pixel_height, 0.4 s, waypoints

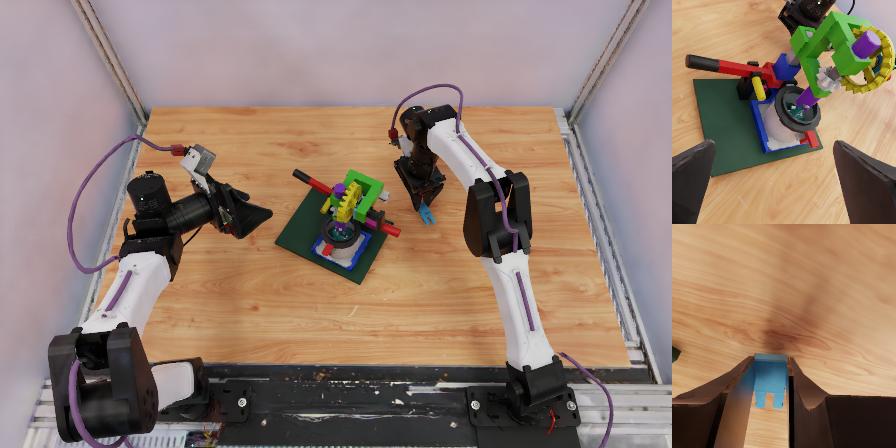R 180 926 617, -4 100 5, 92 2 39, 24. L -169 740 497, 79 17 60, 61 -41 -68, 87. Camera 954, -2 86 52, 100 2 0

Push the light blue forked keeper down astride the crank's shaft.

R397160141542494532487 L254203213500500500501
